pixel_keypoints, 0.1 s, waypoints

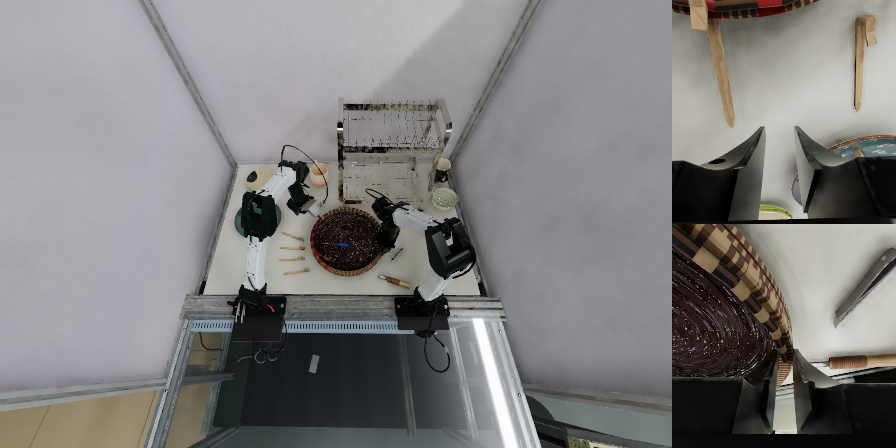R 189 114 1008, 2 52 86, 89 38 -25, 14. L -164 -55 1092, 18 66 73, -58 67 -47, 27. Camera 979, -2 -50 -87

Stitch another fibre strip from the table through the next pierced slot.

R549522501544541498549544501 L454464463462498470467486469
